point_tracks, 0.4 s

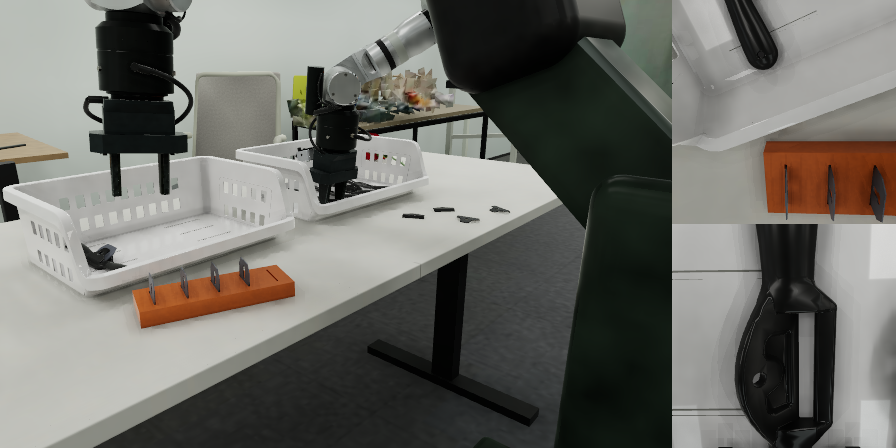R -7 -58 1151, -7 93 36, 69 -22 69, 37. L -252 -52 675, -5 97 25, 90 -6 43, 46. Camera 307, 0 -95 -30
0: (336.7, 143.8, 1.108)
1: (323.5, 199.8, 1.132)
2: (341.6, 195.1, 1.171)
10: (136.8, 88.1, 0.645)
11: (167.4, 183.3, 0.689)
12: (113.2, 184.8, 0.661)

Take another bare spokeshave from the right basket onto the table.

0: (337.0, 145.3, 1.108)
1: (323.5, 201.4, 1.132)
2: (342.0, 196.6, 1.172)
10: (136.8, 88.1, 0.645)
11: (167.6, 183.3, 0.689)
12: (112.9, 184.8, 0.661)
